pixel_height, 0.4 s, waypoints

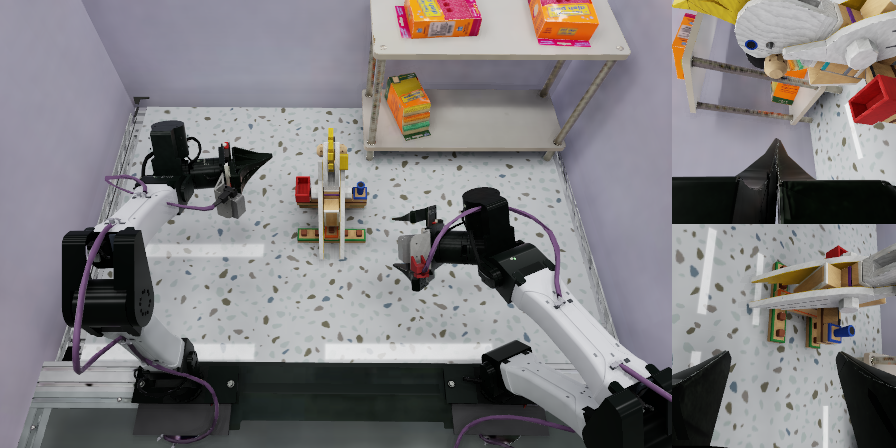R 121 774 400, -87 42 25, -5 -59 81, 85. L -136 737 568, 98 11 19, -4 94 -33, 0. Camera 961, 0 87 49, 100 -1 0

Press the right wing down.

R397242187500500500501 L261160228529508495500
